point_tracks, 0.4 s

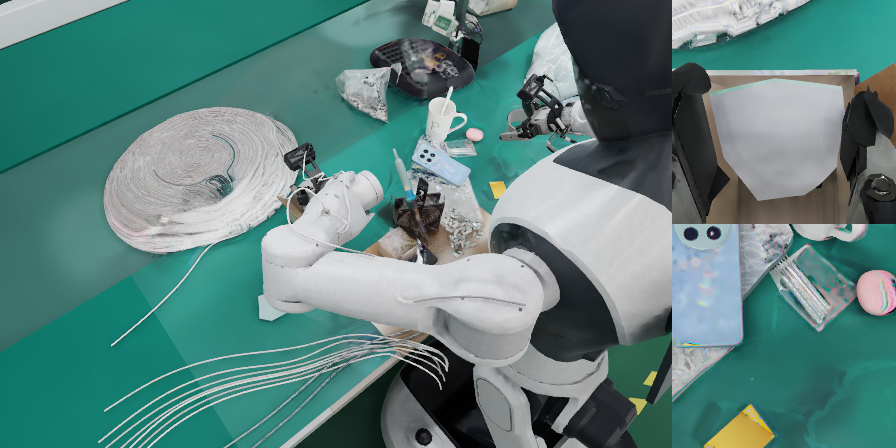R 452 -264 1262, -65 -11 75, 59 -70 40, 120. L -75 -88 1228, -47 -13 87, 79 -51 34, 52. Camera 1106, 0 -56 -83
0: (555.9, 120.0, 1.171)
1: (497.9, 139.1, 1.233)
2: (522.2, 106.1, 1.290)
10: (327.8, 192.9, 1.123)
11: (317.6, 182.3, 1.240)
12: (294.6, 196.1, 1.215)

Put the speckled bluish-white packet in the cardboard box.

10: (329.1, 198.7, 1.136)
11: (312.1, 190.2, 1.244)
12: (302.1, 196.3, 1.234)
